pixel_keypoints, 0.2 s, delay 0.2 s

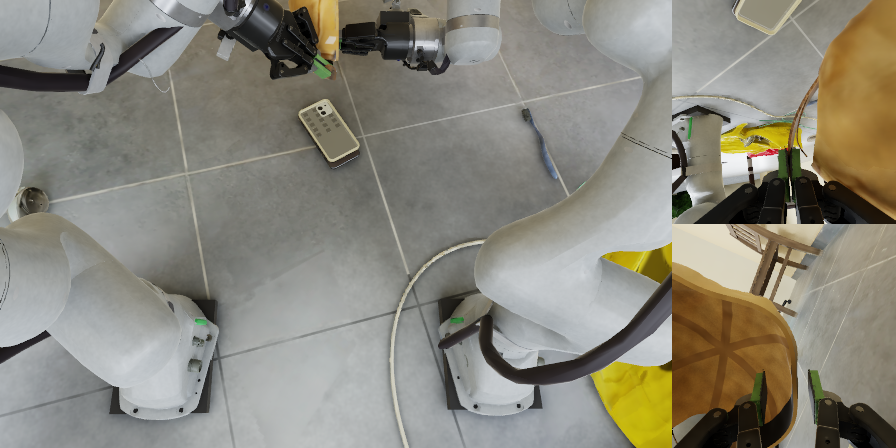R -18 -375 939, -100 1 -6, -6 -8 100, 41. L -24 -265 790, 69 34 63, 30 -94 18, 5. Camera 920, 4 -35 -94

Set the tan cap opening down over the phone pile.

R552227503494218503493234509 L432206495489264494486278494
